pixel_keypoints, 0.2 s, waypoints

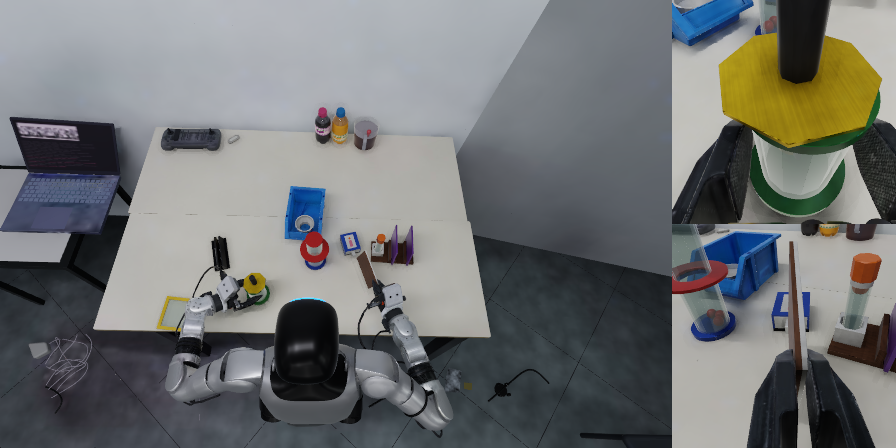R 116 170 1072, -38 -67 64, 93 -29 24, 6. L -241 192 1091, 79 -24 56, 52 75 -41, 52. Camera 1129, 2 -48 -88

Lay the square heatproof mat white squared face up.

R558636492536585493541581487 L380619500422603508417590492
